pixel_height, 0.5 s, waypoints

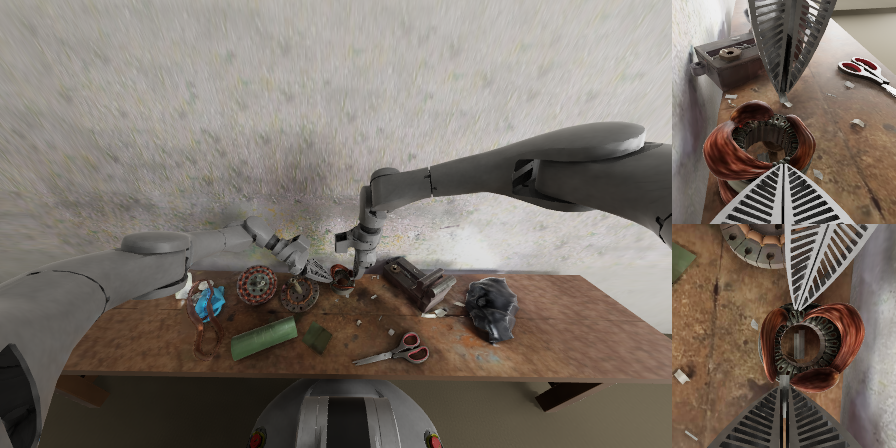R 75 538 481, -8 99 13, -8 -13 99, 4. L -27 573 496, 78 61 -13, -16 0 -99, 0. Base. Camera 638, 0 54 84, 100 0 0

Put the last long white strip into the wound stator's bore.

R348274093500501500498 L329279065500500500500 B500500500
